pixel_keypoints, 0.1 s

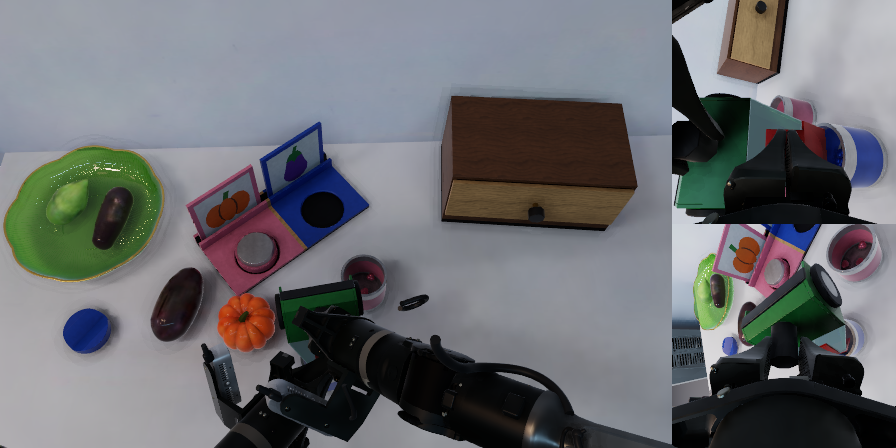R -14 122 704, -45 -7 89, 77 48 43, 24. L -14 173 747, 56 -48 67, 10 85 52, 0. Camera 855, -2 -49 -87

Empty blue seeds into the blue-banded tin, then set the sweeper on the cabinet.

R540701500477653505496668495 L424810504487715504485697504
